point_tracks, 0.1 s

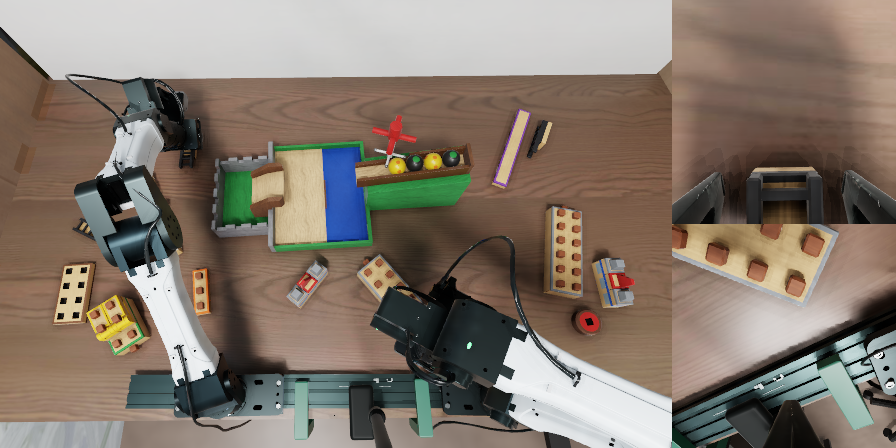R 145 207 625, 2 35 94, 88 44 -18, 0. L -364 -215 922, -1 -17 98, 100 -4 0, 57. Camera 806, -2 -34 -94
0: (440.5, 344.5, 0.513)
1: (417.4, 344.6, 0.627)
2: (428.3, 350.6, 0.624)
10: (167.4, 134.0, 0.804)
11: (204.3, 136.4, 0.922)
12: (172.9, 137.7, 0.922)

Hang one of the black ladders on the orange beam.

0: (440.3, 344.6, 0.513)
1: (417.2, 344.7, 0.627)
2: (428.2, 350.7, 0.624)
10: (167.4, 134.0, 0.804)
11: (196.2, 136.8, 0.922)
12: (181.1, 137.4, 0.922)
